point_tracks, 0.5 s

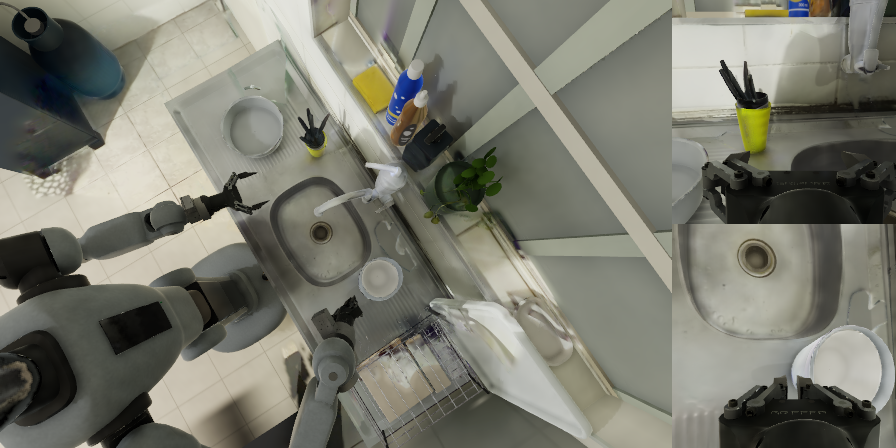R 52 236 897, 21 -23 95, 81 -50 -30, 11. L -240 -124 930, 88 -37 29, 41 91 -9, 102. Camera 1042, 1 -10 -99
0: (345.8, 319.1, 0.783)
1: (348.3, 300.3, 0.902)
2: (356.5, 296.1, 0.893)
10: (227.1, 198.9, 0.894)
11: (270.5, 202.9, 0.924)
12: (256.1, 169.9, 0.935)

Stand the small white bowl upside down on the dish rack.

0: (357.0, 310.4, 0.775)
1: (357.2, 297.5, 0.896)
2: (365.1, 292.3, 0.889)
